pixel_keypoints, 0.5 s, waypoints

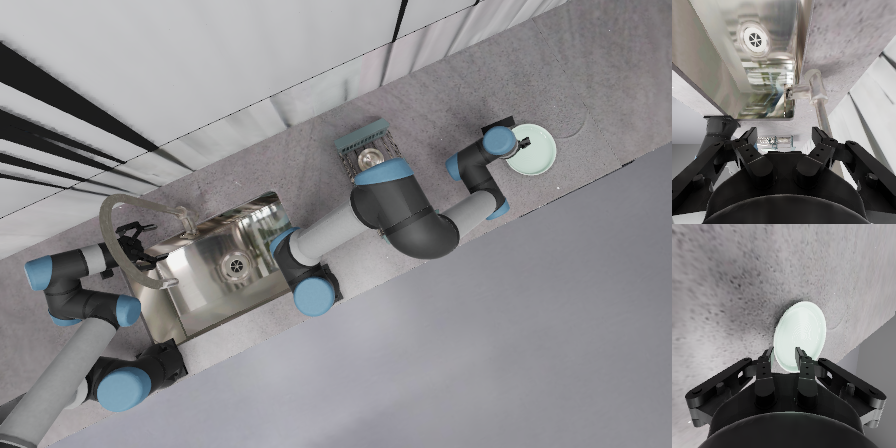R 594 -250 1133, 54 -8 84, 80 -27 -54, 34. L -531 52 1000, 65 -24 72, -43 -90 9, 85. Camera 1422, -1 -9 -100

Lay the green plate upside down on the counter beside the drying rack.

R666391546662400541678392542 L281544500318500500333551500
